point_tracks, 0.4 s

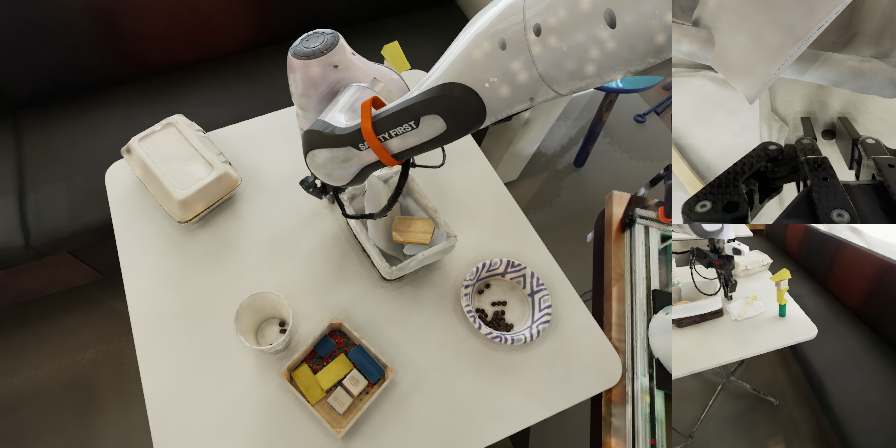R -1 -61 857, 8 51 86, -78 57 -26, 23. Camera 755, -1 -45 -89
0: (329.9, 154.3, 0.754)
1: (343.9, 187.5, 0.863)
2: (327.1, 199.3, 0.851)

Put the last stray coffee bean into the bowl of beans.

0: (328.0, 159.5, 0.765)
1: (336.8, 194.3, 0.871)
2: (329.1, 199.8, 0.866)
